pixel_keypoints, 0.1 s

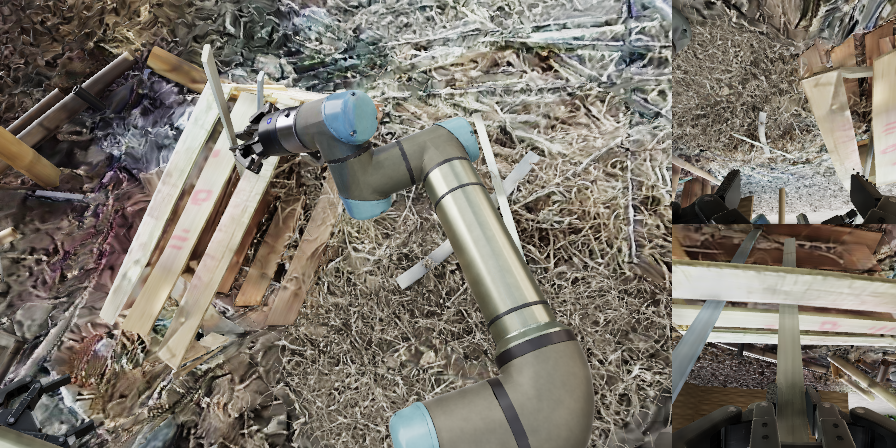R -185 -154 885, -69 0 72, -26 93 -25, 26. L -399 276 727, 72 -29 63, -64 -62 45, 88. Camera 1124, -25 -39 -89

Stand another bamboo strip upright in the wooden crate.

R443376531408381524405395532 L158829500235723500262803500
